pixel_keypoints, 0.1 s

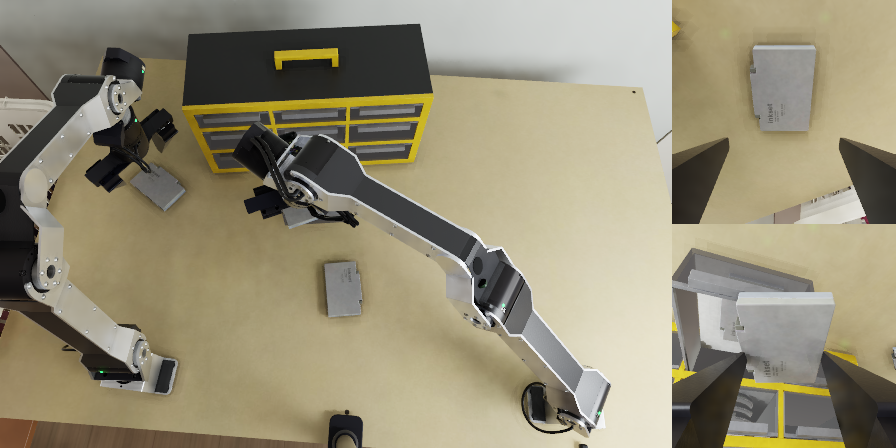R -68 -51 756, -16 0 99, -94 32 -15, 59. L -352 -108 812, -21 23 95, -63 71 -31, 83. Camera 794, 0 -40 -92

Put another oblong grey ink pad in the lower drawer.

R468437514487436509445447516 L297384532289453526334394528
